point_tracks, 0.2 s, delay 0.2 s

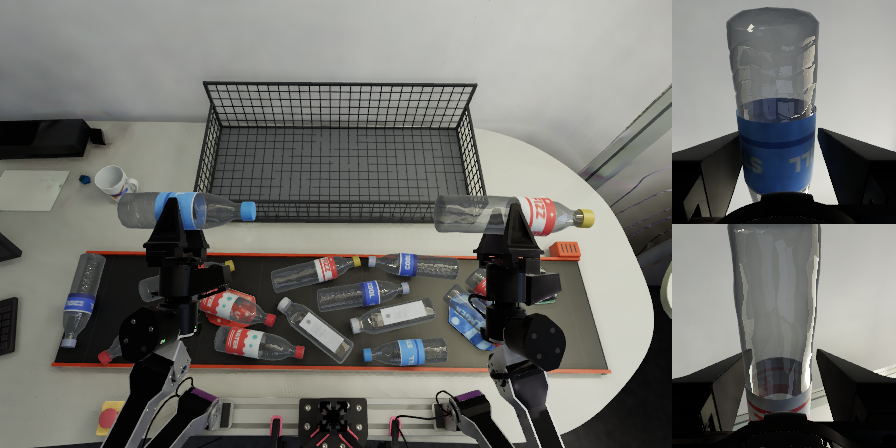R 266 -17 604, 3 -100 7, 1 -7 -100, 64. L -243 -25 604, 0 -100 7, 0 -7 -100, 62. Camera 1048, 1 -45 -90
0: (505.1, 290.3, 0.596)
1: (494.1, 215.6, 0.646)
2: (517.9, 210.3, 0.563)
10: (178.8, 285.1, 0.595)
11: (170.0, 204.7, 0.564)
12: (190.9, 210.8, 0.645)

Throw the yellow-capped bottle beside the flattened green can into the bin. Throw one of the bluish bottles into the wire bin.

0: (500.0, 288.3, 0.605)
1: (489.0, 214.5, 0.655)
2: (512.5, 209.7, 0.569)
10: (184.3, 283.8, 0.605)
11: (175.3, 205.0, 0.570)
12: (196.2, 210.1, 0.654)
